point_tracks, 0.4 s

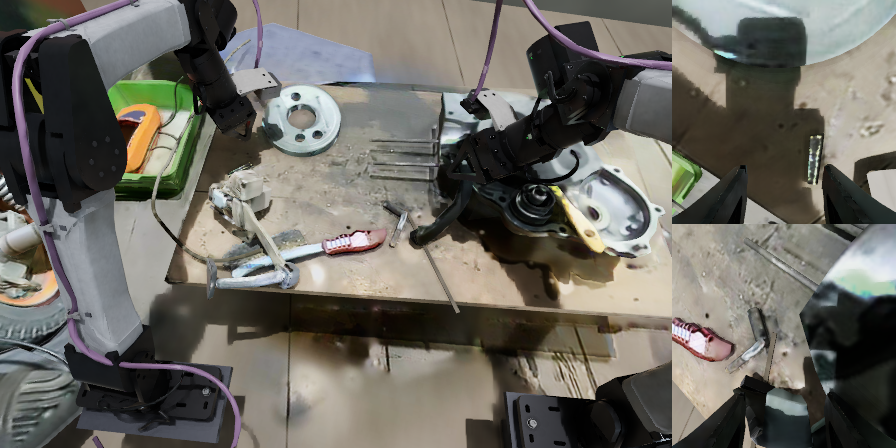R 198 -85 596, -48 23 85, 81 -26 53, 40. L -179 -179 716, 12 38 92, 56 74 -38, 38. Camera 618, -4 -47 -88
0: (535.7, 136.3, 0.494)
1: (451.8, 172.6, 0.580)
2: (476.4, 165.4, 0.612)
10: (213.2, 81.2, 0.606)
11: (246.9, 138.0, 0.706)
12: (232.4, 118.0, 0.727)

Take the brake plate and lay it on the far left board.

0: (536.7, 137.0, 0.494)
1: (453.1, 173.4, 0.581)
2: (477.8, 166.2, 0.612)
10: (209.6, 94.5, 0.609)
11: (238.2, 155.3, 0.701)
12: (225.2, 135.5, 0.726)
